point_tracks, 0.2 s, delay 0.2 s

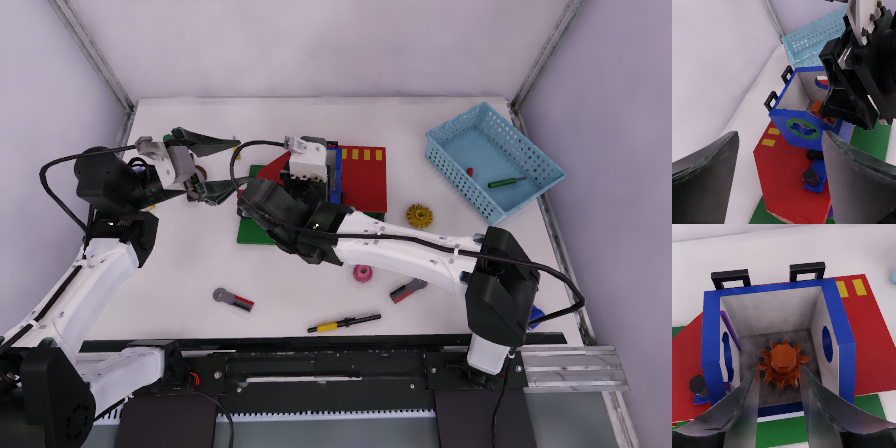R -42 -86 740, 14 -72 68, 99 13 -8, 29. L -167 -109 651, 92 -37 12, 38 92 -4, 59. Camera 837, 1 -47 -88
0: (302.3, 224.4, 0.659)
1: (302.6, 178.8, 0.742)
2: (327.0, 181.7, 0.738)
10: (171.6, 185.8, 0.637)
11: (247.6, 181.9, 0.649)
12: (230.7, 139.7, 0.653)

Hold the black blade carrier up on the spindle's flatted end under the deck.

0: (301.8, 221.5, 0.655)
1: (302.5, 175.1, 0.737)
2: (327.0, 178.6, 0.734)
10: (171.7, 185.8, 0.637)
11: (247.7, 182.0, 0.649)
12: (230.7, 139.7, 0.653)
